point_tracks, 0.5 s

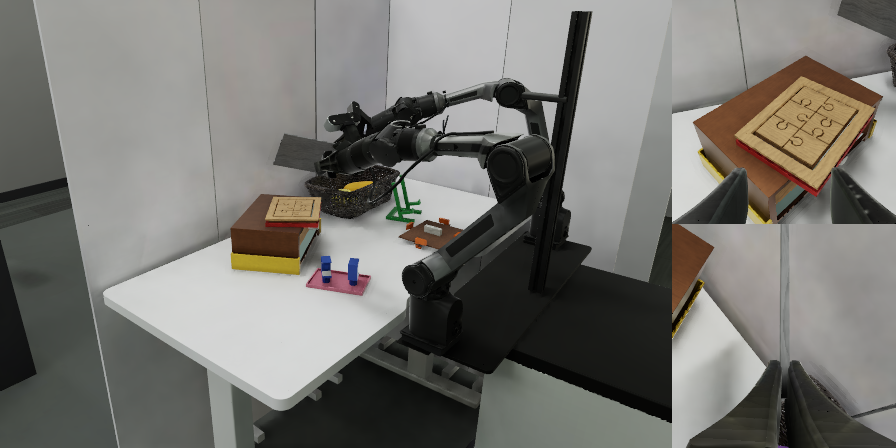R 5 -218 1539, -84 36 42, -5 -81 58, 4. L -14 -121 1187, -51 10 85, 83 -22 52, 37. Camera 636, 1 -92 -38
0: (375.4, 126.7, 1.489)
1: (338.0, 148.4, 1.532)
2: (337.5, 142.1, 1.546)
10: (360.2, 155.9, 1.084)
11: (340.3, 165.1, 1.202)
12: (317.9, 169.5, 1.172)

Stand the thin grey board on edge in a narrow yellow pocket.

0: (359.8, 124.0, 1.489)
1: (327.8, 151.9, 1.538)
2: (328.7, 148.6, 1.554)
10: (360.1, 155.8, 1.084)
11: (340.5, 165.0, 1.202)
12: (317.7, 169.5, 1.171)
